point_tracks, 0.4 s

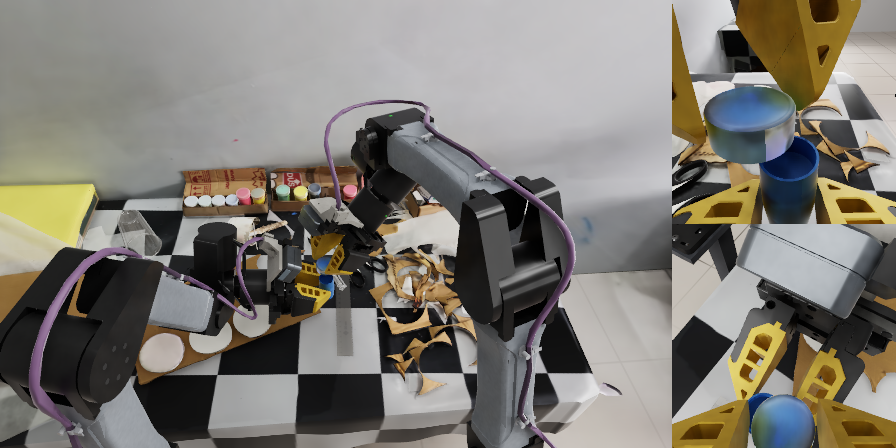R -17 58 671, -63 74 24, -56 -64 52, 27. L -22 103 705, 99 3 15, 8 75 -65, 21. Camera 723, 0 -66 -75
0: (374.8, 203.2, 0.642)
1: (333.5, 271.7, 0.659)
2: (316.9, 250.9, 0.684)
10: (248.2, 286.7, 0.687)
11: (323.6, 297.7, 0.692)
12: (322.0, 276.6, 0.718)

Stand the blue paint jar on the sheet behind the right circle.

0: (377.1, 202.7, 0.642)
1: (334.5, 269.8, 0.658)
2: (321.8, 254.5, 0.678)
10: (247.8, 288.0, 0.691)
11: (322.6, 295.1, 0.702)
12: (321.2, 280.5, 0.721)
